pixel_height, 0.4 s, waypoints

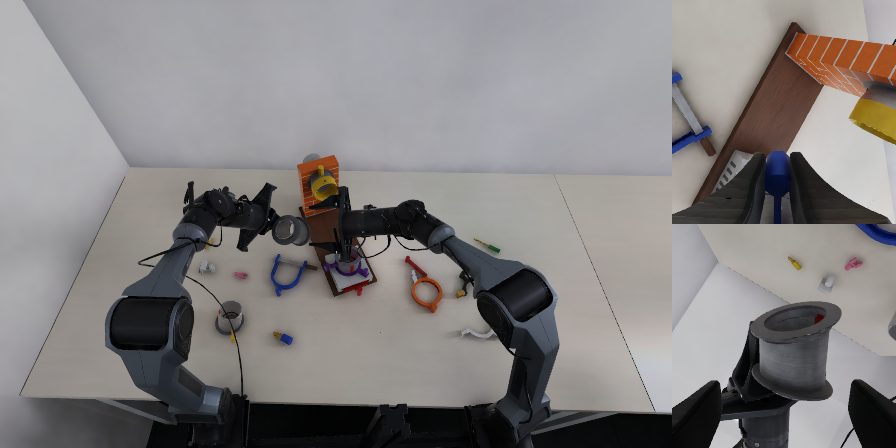R -47 706 483, -90 40 20, 2 49 -87, 75. L -151 742 525, 42 79 44, 44 -60 67, 13. Camera 929, 0 82 57, 100 0 0

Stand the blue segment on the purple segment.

R316226223500500500501 L275218195502500499487
